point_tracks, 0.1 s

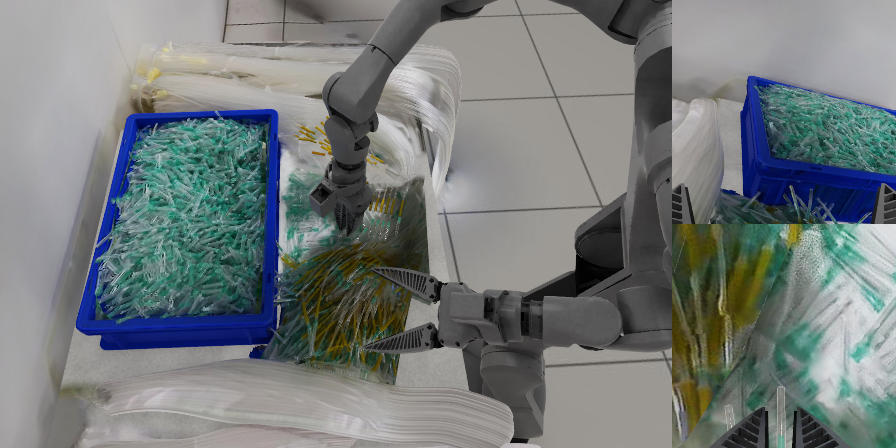R 25 9 1250, 0 56 83, -69 -60 40, 17. L 65 143 899, -91 0 42, 12 -95 28, 119. Camera 1068, 0 -56 -83
0: (347.6, 197.0, 1.151)
1: (352.0, 232.5, 1.243)
2: (341.1, 223.2, 1.258)
10: (444.8, 313.7, 0.849)
11: (378.4, 268.6, 0.918)
12: (369.8, 350.8, 0.879)

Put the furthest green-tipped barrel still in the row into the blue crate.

0: (347.7, 198.0, 1.153)
1: (351.9, 233.2, 1.245)
2: (341.2, 224.1, 1.260)
10: (444.8, 313.7, 0.849)
11: (378.4, 268.6, 0.918)
12: (369.8, 350.7, 0.880)
